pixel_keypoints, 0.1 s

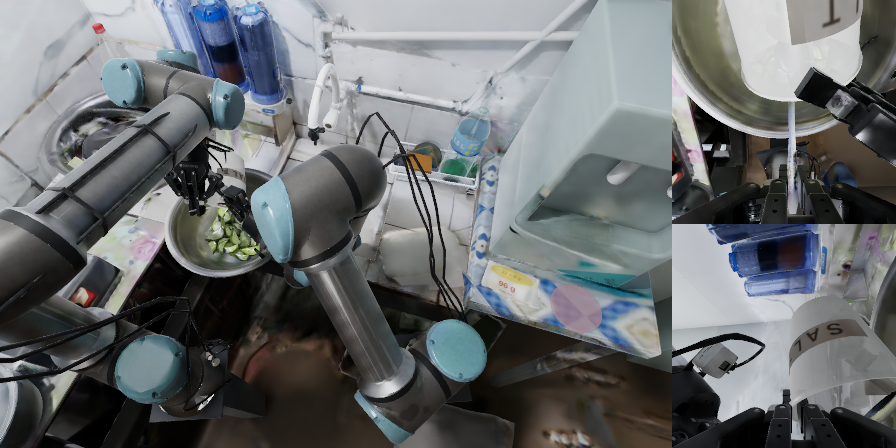R -284 -89 871, -75 -64 18, -16 44 88, 9. L -313 -33 806, -3 92 39, 98 10 -15, 12. Camera 930, 1 -51 -86

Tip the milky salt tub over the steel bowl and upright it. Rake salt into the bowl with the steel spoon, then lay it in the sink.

R419481496385434514386442503 L350410487364487497356486495
